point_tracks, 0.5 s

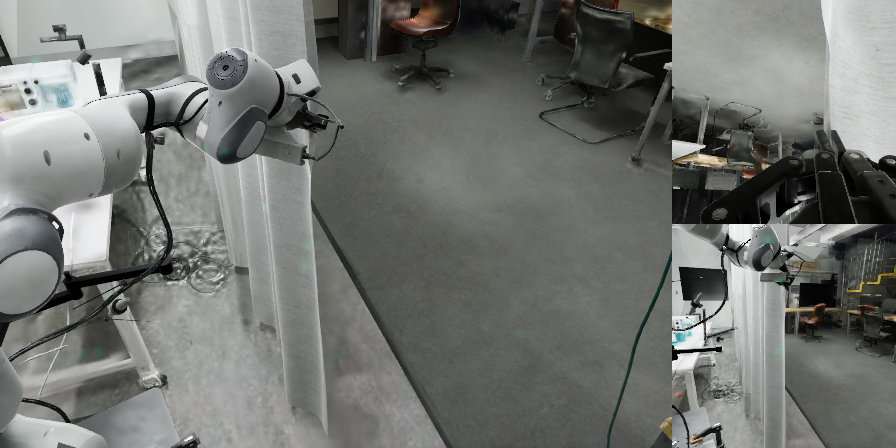R -51 -210 1040, 32 7 94, -91 -26 33, 3. Camera 1027, 0 -78 -62
0: (289.8, 111.1, 0.927)
1: (317.4, 128.2, 1.036)
2: (307.8, 126.1, 1.044)

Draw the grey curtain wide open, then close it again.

0: (299.4, 124.7, 0.879)
1: (326.7, 141.3, 0.989)
2: (317.9, 139.3, 0.996)
